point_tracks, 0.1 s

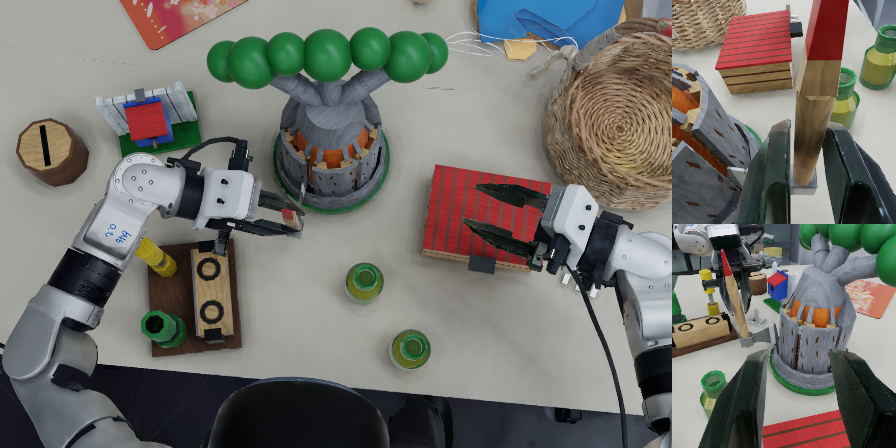R 144 -16 753, -91 -34 23, 39 -89 22, 32. L -46 -2 817, 91 21 34, -18 97 -13, 14. Camera 917, 0 -24 -97
0: (594.9, 249.7, 0.725)
1: (468.7, 231.2, 0.747)
2: (486.7, 185.7, 0.759)
10: (187.7, 197.1, 0.776)
11: (291.8, 236.8, 0.815)
12: (297.5, 206.8, 0.820)

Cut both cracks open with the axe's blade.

0: (594.8, 249.6, 0.725)
1: (468.5, 231.5, 0.747)
2: (486.7, 185.2, 0.759)
10: (189.4, 220.9, 0.742)
11: (301.3, 248.8, 0.781)
12: (303.6, 229.8, 0.784)
